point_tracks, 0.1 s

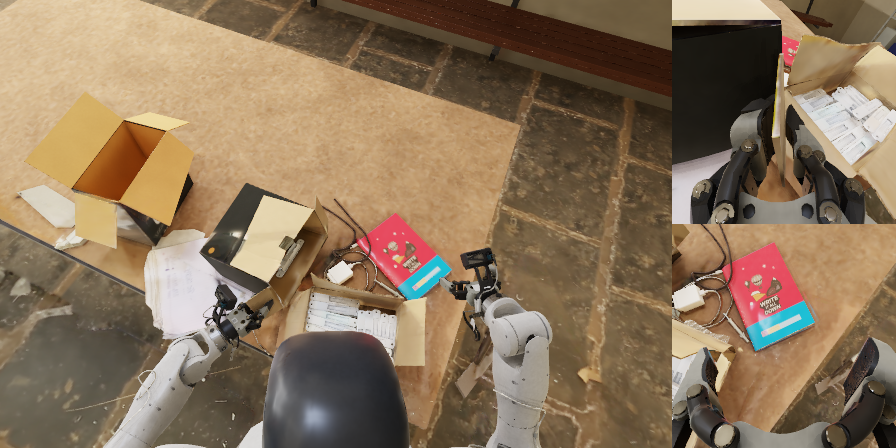R 330 130 1043, -21 -40 89, 97 -20 14, 121. L -185 216 1103, 76 -52 40, 64 46 -62, 3. Camera 1225, 2 -48 -88
0: (487.8, 299.7, 0.936)
1: (437.2, 279.6, 1.033)
2: (487.0, 268.0, 1.053)
10: (231.4, 329.1, 1.055)
11: (271.1, 304.5, 1.096)
12: (266.6, 299.7, 1.110)

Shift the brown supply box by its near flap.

10: (227.4, 322.4, 1.050)
11: (267.0, 298.9, 1.103)
12: (262.8, 294.5, 1.113)
